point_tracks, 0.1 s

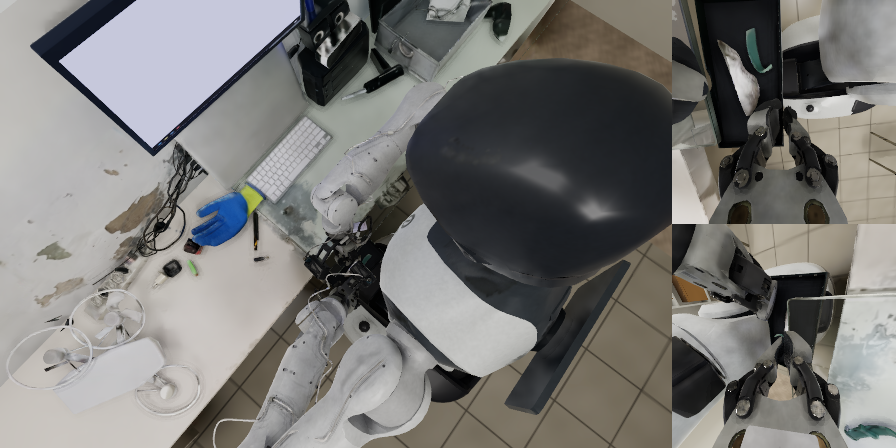R 36 113 957, 17 68 71, -61 -49 62, 0. L 55 193 988, 39 -19 90, 69 70 -15, 2. Camera 983, 0 -22 -98
0: (341.9, 235.8, 0.871)
1: (350.4, 264.7, 0.951)
2: (346.0, 260.8, 0.963)
10: (339.2, 304.2, 0.879)
11: (356.8, 290.5, 0.986)
12: (351.7, 285.2, 0.989)

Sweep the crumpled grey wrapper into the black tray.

0: (341.1, 229.9, 0.854)
1: (348.2, 259.6, 0.935)
2: (343.8, 255.6, 0.947)
10: (339.2, 304.3, 0.879)
11: (356.5, 290.3, 0.986)
12: (351.9, 285.4, 0.989)
